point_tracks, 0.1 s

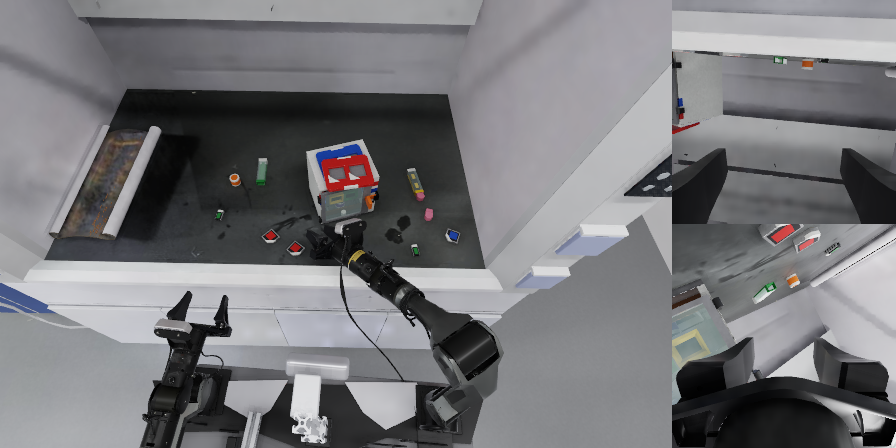R -43 23 947, -67 -46 58, -71 20 -67, 53. L -312 181 877, 13 -81 57, -99 -8 11, 86. Camera 940, 1 -51 -86
0: (351.6, 256.5, 0.877)
1: (329.6, 229.7, 0.971)
2: (308.5, 236.0, 0.922)
10: (188.2, 349.6, 0.809)
11: (185.6, 296.9, 0.883)
12: (227.4, 301.6, 0.871)

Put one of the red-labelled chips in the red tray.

0: (348.4, 258.9, 0.887)
1: (327.3, 234.1, 0.985)
2: (305.7, 243.9, 0.941)
